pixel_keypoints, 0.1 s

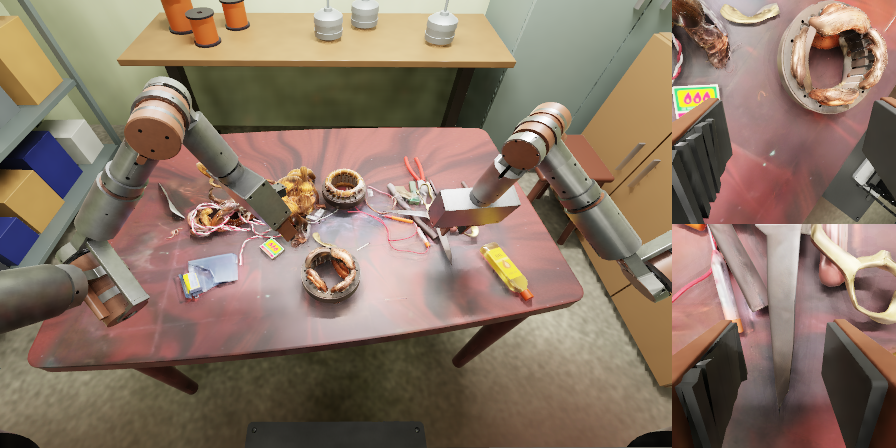R 265 9 726, -3 40 92, 99 -8 7, 34. L -110 3 618, 37 57 74, 66 40 -64, 59. Base. Head 0 52. Camera 660, 0 -61 -79

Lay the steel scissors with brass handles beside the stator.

R639471505607509503627506502 L407441500454514503434491497 B500500500
